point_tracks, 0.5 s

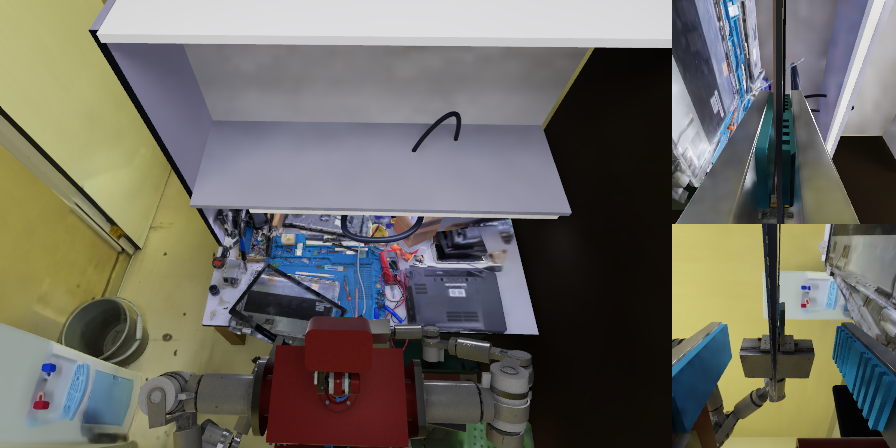R 2 344 1189, -100 2 2, 3 49 87, 59. L -176 367 1173, 34 -81 48, -1 -51 -86, 4. Camera 1328, -1 -51 -86
0: (374.4, 332.0, 1.186)
1: (336.1, 329.4, 1.155)
2: (336.8, 335.3, 1.223)
10: (262.8, 380.1, 1.116)
11: (279.1, 340.6, 1.163)
12: (280.1, 342.4, 1.183)

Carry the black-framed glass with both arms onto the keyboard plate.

0: (365.3, 332.0, 1.185)
1: (327.0, 332.8, 1.147)
2: (327.9, 338.8, 1.214)
10: (262.8, 380.2, 1.116)
11: (279.2, 340.7, 1.165)
12: (280.1, 342.3, 1.182)
